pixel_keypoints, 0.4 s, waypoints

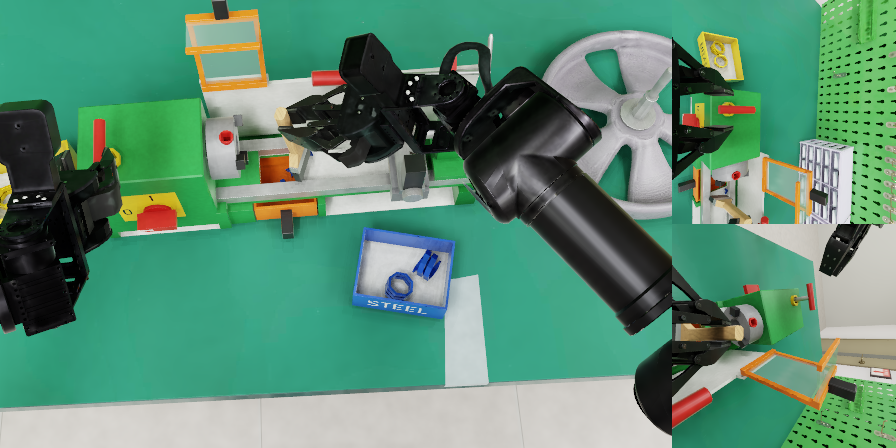R -50 -119 984, -86 -3 52, 23 -91 33, 17. L -267 -65 881, -6 -51 86, 100 -8 2, 36. Camera 1089, 0 -35 -94

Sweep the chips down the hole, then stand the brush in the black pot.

R549339491457354494462332488 L229495500281407500226414500
